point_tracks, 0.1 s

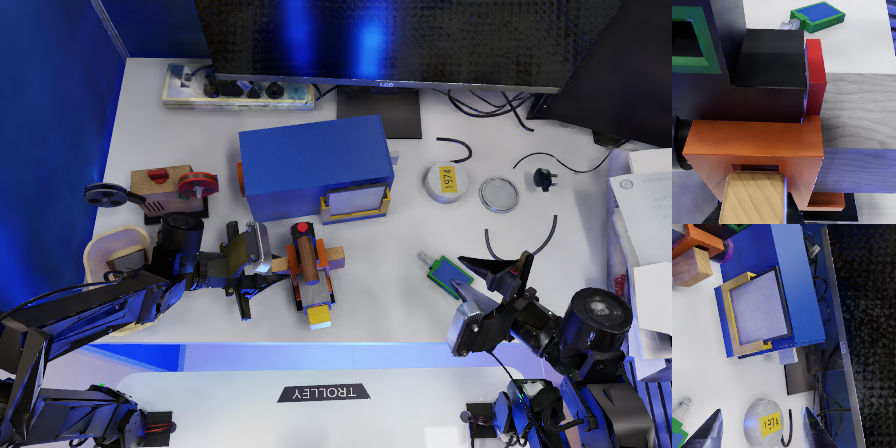R 175 68 677, -63 -50 60, 12 -82 -56, 40. L -91 75 824, 87 3 50, 21 88 -42, 24. Camera 856, 3 -37 -93
0: (538.4, 327.6, 0.605)
1: (457.1, 289.4, 0.694)
2: (468.4, 256.5, 0.660)
10: (210.8, 270.2, 0.764)
11: (283.9, 281.0, 0.815)
12: (279.5, 256.9, 0.833)

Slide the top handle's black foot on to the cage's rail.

0: (545.8, 327.2, 0.602)
1: (462.6, 288.4, 0.690)
2: (480.1, 253.1, 0.663)
10: (210.0, 267.5, 0.768)
11: (280.1, 268.2, 0.830)
12: (277.4, 257.5, 0.837)
